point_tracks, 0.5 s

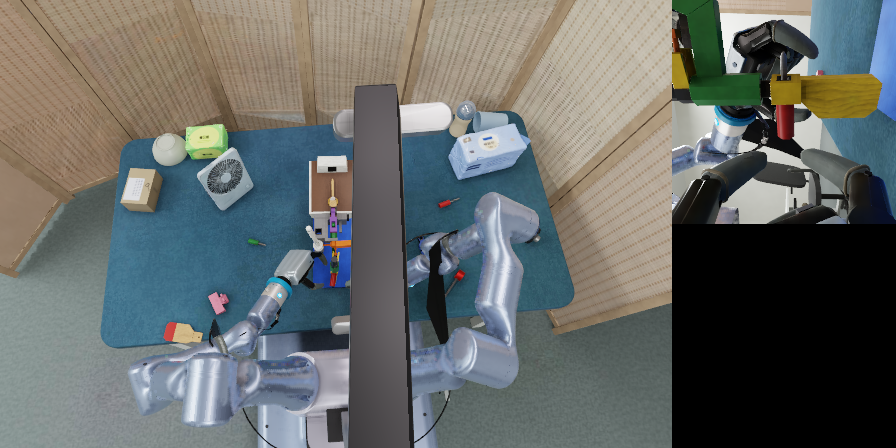R 31 168 1173, -100 1 0, 0 35 94, 24, tips 3 75 131, 5 123 138, -7 87 84, -25 86 81, -44 91 80. L -38 141 1205, 69 36 62, 16 -92 35, 52, tips -1 58 138, 0 131 146, 11 83 87, 29 84 82, 48 90 80. Camera 1253, -1 -37 -93
0: (391.0, 284.5, 1.173)
1: (347.5, 283.3, 1.152)
2: (347.1, 286.7, 1.193)
3: (0.003, 0.075, 0.131)
4: (0.005, 0.123, 0.138)
5: (-0.007, 0.087, 0.084)
6: (-0.025, 0.086, 0.081)
7: (-0.044, 0.091, 0.080)
10: (290.2, 260.9, 1.130)
11: (324.7, 261.6, 1.218)
12: (320.3, 286.3, 1.192)
13: (-0.001, 0.058, 0.138)
14: (0.000, 0.131, 0.146)
15: (0.011, 0.083, 0.087)
16: (0.029, 0.084, 0.082)
17: (0.048, 0.090, 0.080)

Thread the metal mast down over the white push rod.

0: (405.4, 277.0, 1.173)
1: (361.7, 277.9, 1.154)
2: (361.8, 280.9, 1.203)
10: (274.4, 261.4, 1.107)
11: (309.4, 259.4, 1.201)
12: (305.3, 287.0, 1.174)
